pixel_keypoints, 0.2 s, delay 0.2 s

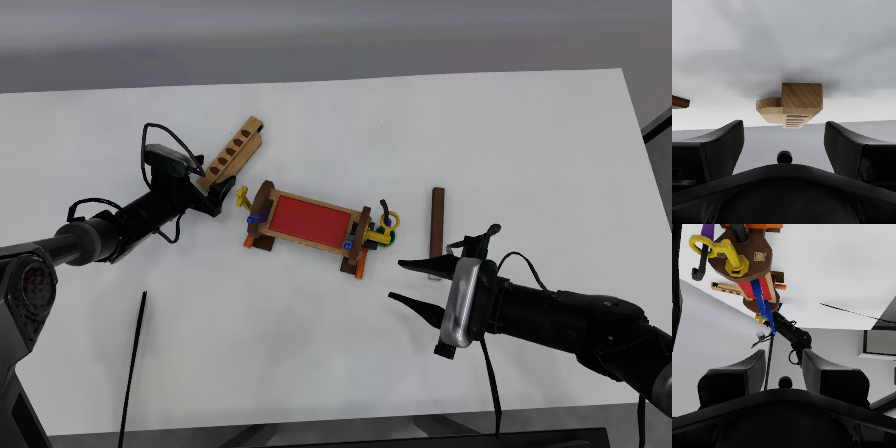R 87 73 553, -83 -17 53, -31 93 -18, 35. L -226 -96 808, 49 -52 70, -83 -52 20, 69. Camera 774, 0 -31 -95

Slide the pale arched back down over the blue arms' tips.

R666625500574555500562617500 L335464515363401514403438513
